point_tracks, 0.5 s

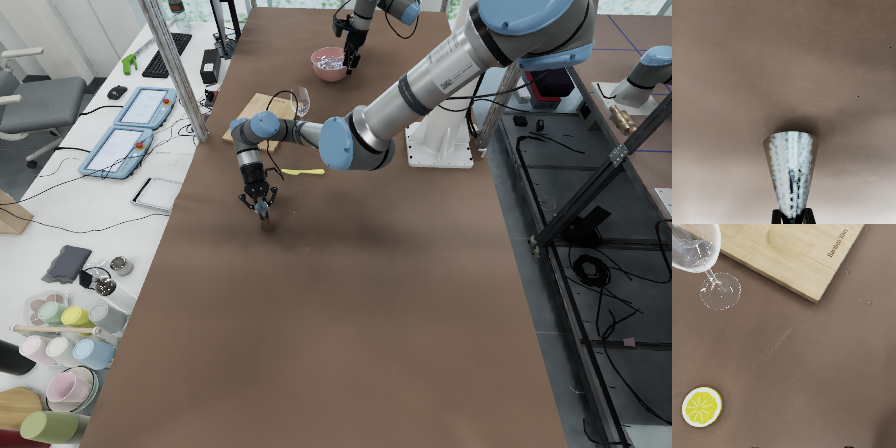R 45 -651 1439, -25 59 77, -20 -81 55, 60. L -242 -28 1158, 24 97 4, 96 -24 16, 18. Camera 1015, 0 -56 -83
0: (355.4, 39.8, 1.347)
1: (349.0, 73.9, 1.417)
2: (344.8, 63.2, 1.461)
10: (255.2, 181.0, 1.154)
11: (269.7, 214.3, 1.162)
12: (258.5, 217.1, 1.155)

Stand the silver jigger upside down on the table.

0: (355.3, 39.8, 1.347)
1: (348.9, 73.9, 1.417)
2: (344.7, 63.1, 1.461)
10: (256.1, 181.5, 1.159)
11: (267.8, 215.4, 1.165)
12: (261.9, 216.8, 1.161)
